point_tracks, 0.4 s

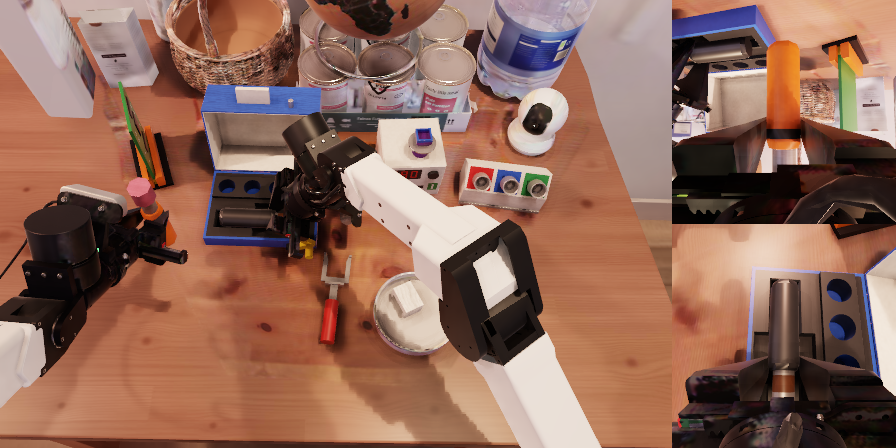R -103 -8 863, -56 32 76, 3 -91 41, 29. L -250 -11 738, 22 -48 85, -96 -23 12, 29. Camera 778, 1 -49 -87
0: (311.2, 191.4, 0.772)
1: (271.0, 233.1, 0.853)
2: (273.2, 205.4, 0.873)
10: (101.9, 263.0, 0.636)
11: (137.4, 211.6, 0.740)
12: (170.1, 219.9, 0.735)

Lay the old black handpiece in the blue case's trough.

0: (311.9, 193.2, 0.776)
1: (270.8, 238.2, 0.855)
2: (273.7, 202.0, 0.880)
10: (101.8, 263.1, 0.636)
11: (141.5, 212.7, 0.740)
12: (165.9, 218.9, 0.735)
